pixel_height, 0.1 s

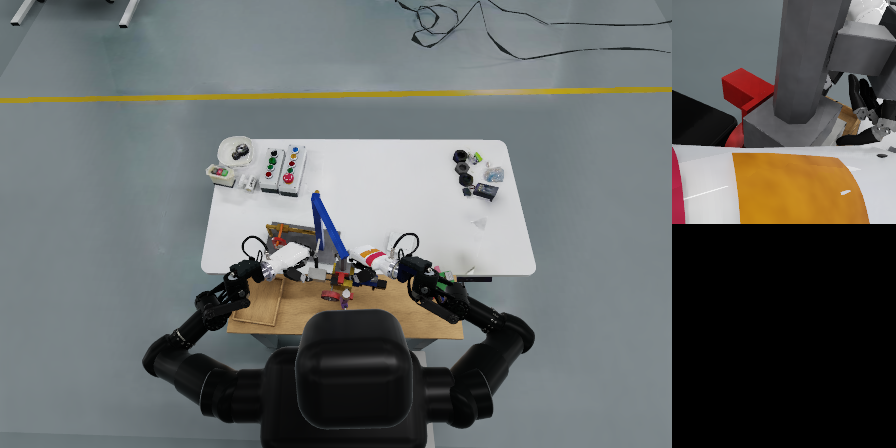R 15 1016 340, -82 43 -37, -45 -10 89, 20, tips -70 114 181, -80 164 200, -69 120 144, -87 119 134, -108 124 126. L -74 1053 351, 70 61 -38, 38 13 91, 36, tips -1 138 172, 4 198 183, 17 144 132, 32 153 122, 53 161 116. Camera 1237, 0 90 44, 100 1 0

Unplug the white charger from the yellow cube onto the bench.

R343273221500500500483i500500500 L311272184500499500484t500500500
